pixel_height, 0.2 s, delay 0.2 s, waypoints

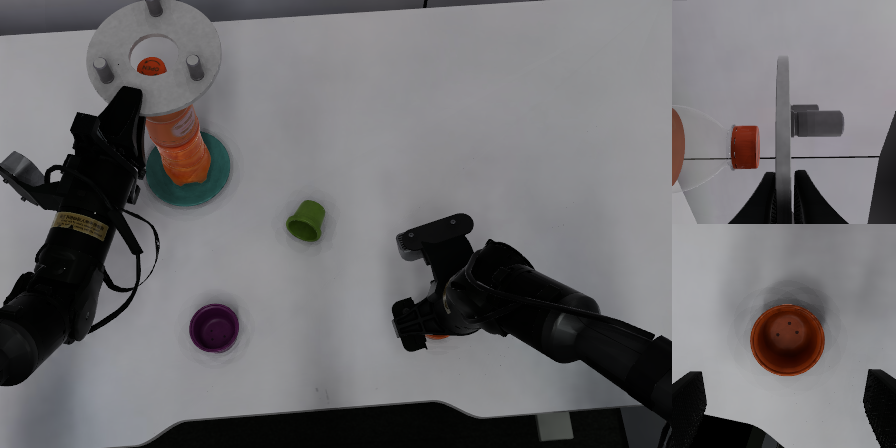R 127 857 230, -5 99 15, 95 0 32, 83. L -210 682 403, 23 -1 97, 0 -100 -1, 7. Camera 947, 0 93 37, 100 0 0

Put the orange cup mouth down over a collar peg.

R442315059500500500500 L128117240499501501493
